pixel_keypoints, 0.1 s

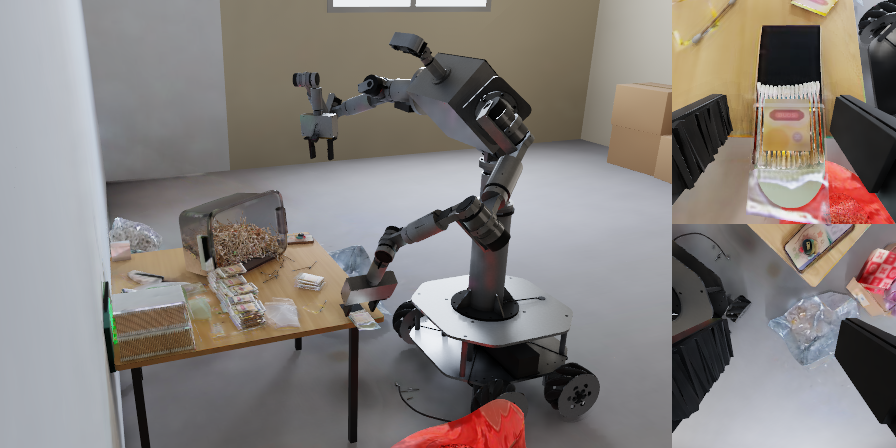R -56 -268 2394, 8 93 36, -86 -12 49, 72. L 69 252 1824, -20 59 79, 94 -12 32, 72. Camera 901, 0 -94 -34

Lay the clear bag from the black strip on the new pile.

R483353500495399501477397499 L534598504536625503511632504
